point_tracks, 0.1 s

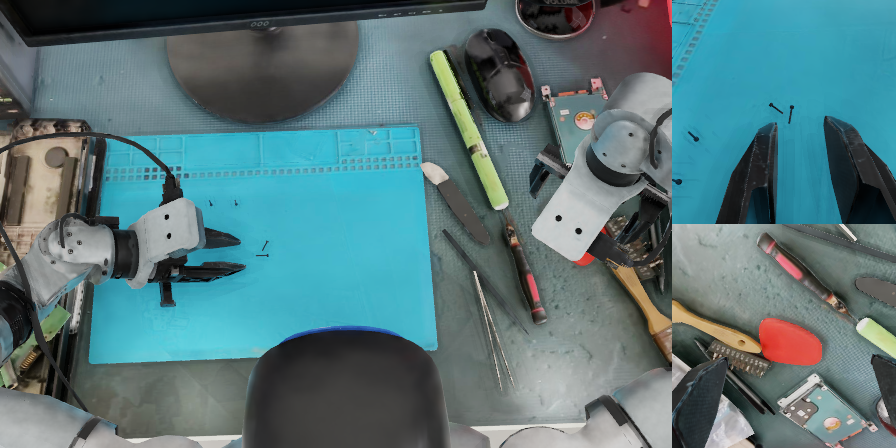R 234 -8 780, -3 43 90, -79 -56 24, 81. L -109 33 855, 86 3 51, 18 92 -35, 23. Camera 851, 0 -33 -94
0: (620.0, 152.5, 0.672)
1: (623.1, 245.3, 0.768)
2: (532.6, 187.2, 0.792)
10: (120.4, 253.8, 0.793)
11: (235.6, 274.0, 0.847)
12: (230.2, 236.3, 0.862)

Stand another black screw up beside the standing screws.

0: (622.9, 148.2, 0.668)
1: (623.0, 240.6, 0.766)
2: (532.7, 180.6, 0.788)
10: (117.4, 253.1, 0.791)
11: (233.0, 272.0, 0.846)
12: (227.3, 234.9, 0.861)
